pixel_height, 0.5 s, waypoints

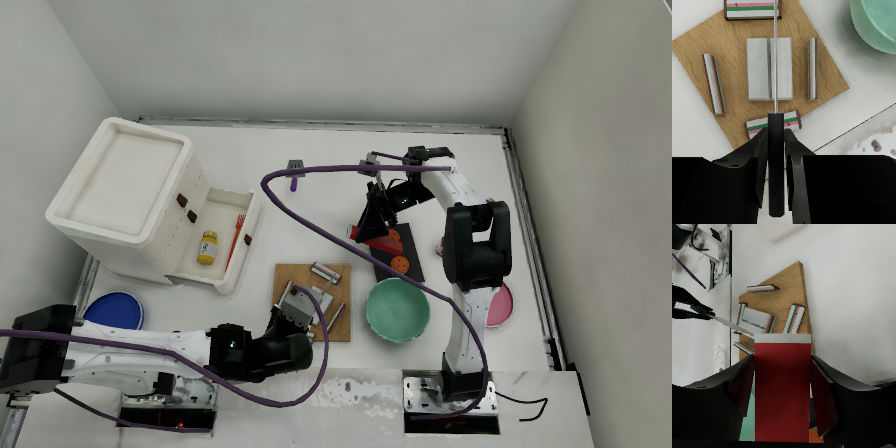R 72 825 423, -89 41 -22, 10 62 77, 50. L -64 855 204, 40 66 64, 85 -1 -52, 14. Camera 963, 2 88 47, 100 -2 0

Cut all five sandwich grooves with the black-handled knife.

R360230138500499501485 L296326092501501499486
